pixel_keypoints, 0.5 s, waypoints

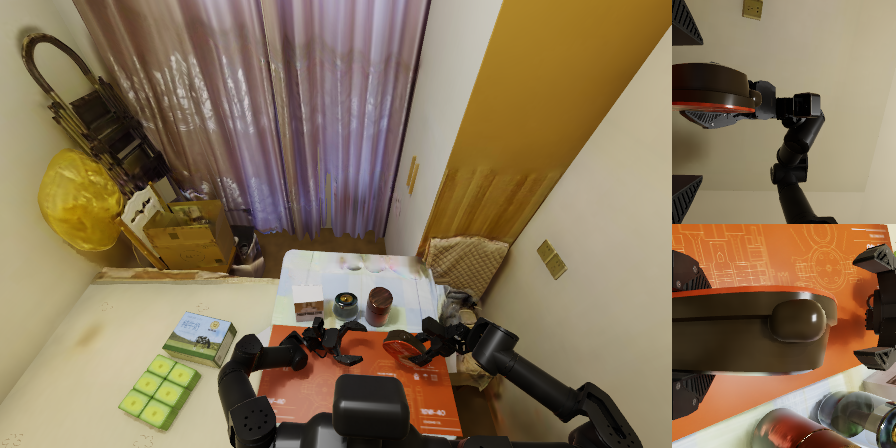R 289 482 1037, -51 55 67, 27 -63 73, 57. L 123 443 1017, 93 -8 -35, -23 62 -75, 108. Camera 1237, 0 -70 -72

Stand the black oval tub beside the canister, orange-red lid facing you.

R592618636586650634585640605 L461661474493673513491633512
